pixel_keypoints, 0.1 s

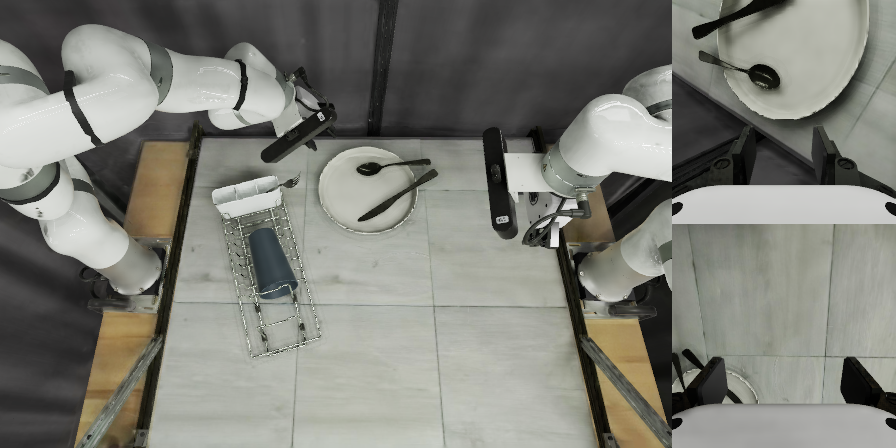R 340 -11 770, 4 37 93, -2 93 -37, 89. L -33 -203 1017, 50 32 81, -82 49 31, 49. Camera 984, 0 -41 -91

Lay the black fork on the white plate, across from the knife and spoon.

L445326481462375490489361476
